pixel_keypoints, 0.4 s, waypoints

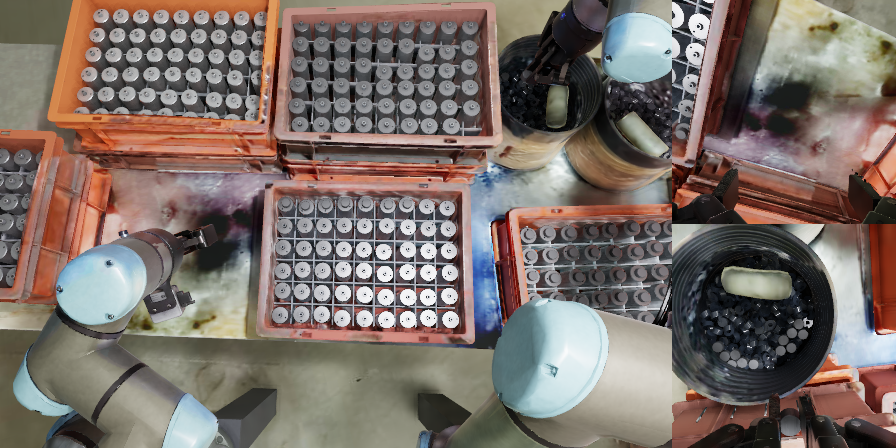R 351 -266 812, -10 21 97, -11 97 -22, 17. L -266 30 768, -9 -11 99, -95 30 -5, 88. Camera 1013, -2 -22 -97

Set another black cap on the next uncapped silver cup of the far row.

R695311443663349451656362456 L321545500313540500372512500
